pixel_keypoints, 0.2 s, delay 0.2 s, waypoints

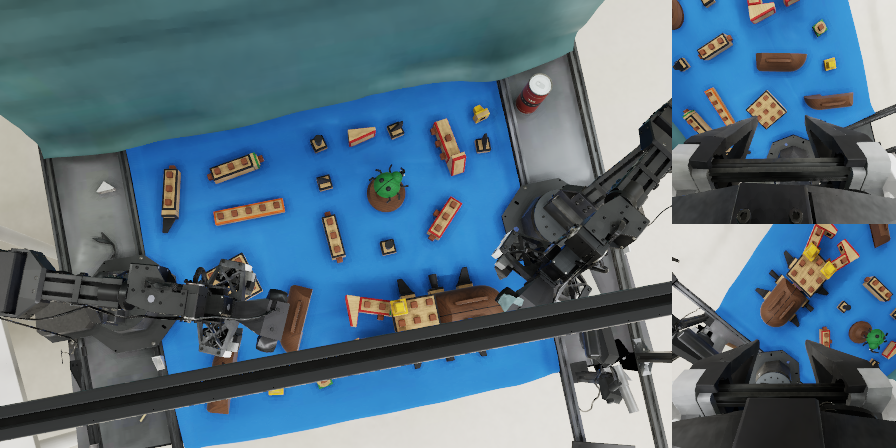R 307 101 1044, -16 35 92, -79 -61 9, 55. L -161 149 1076, 21 20 96, -22 96 -15, 56. Camera 1399, 0 -21 -98

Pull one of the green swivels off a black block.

R720558494703612494665568495 L416531579433572574437516572
